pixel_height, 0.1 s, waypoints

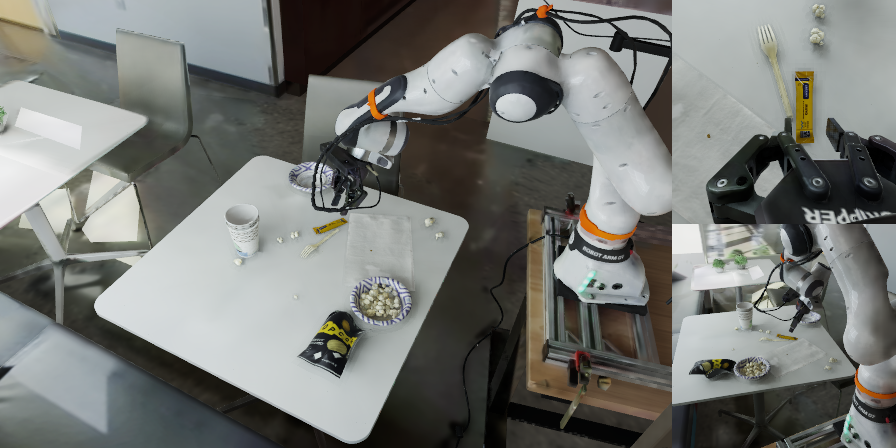R 5 932 1095, -36 91 -22, -52 0 85, 45. Camera 997, 0 67 74, 100 0 0

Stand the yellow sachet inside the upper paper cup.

R340207065507494491509
